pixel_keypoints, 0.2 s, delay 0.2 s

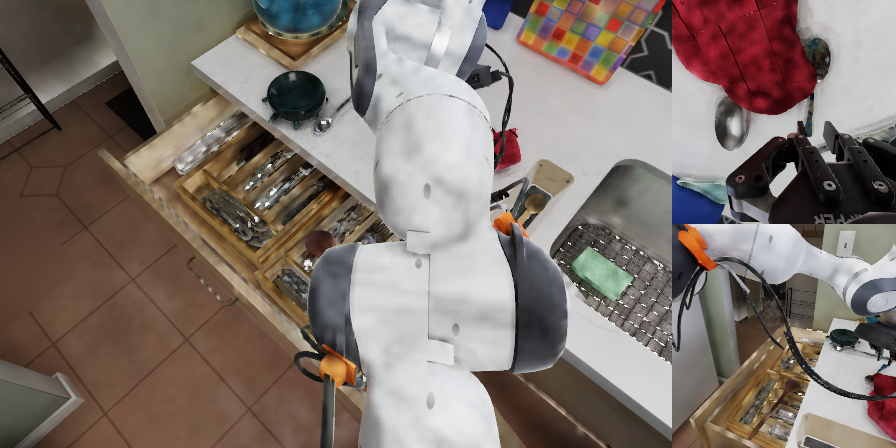R 143 -270 908, -9 20 98, -95 26 -14, 28. Camera 952, -2 -49 -87

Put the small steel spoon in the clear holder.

R583244503578290504554300502
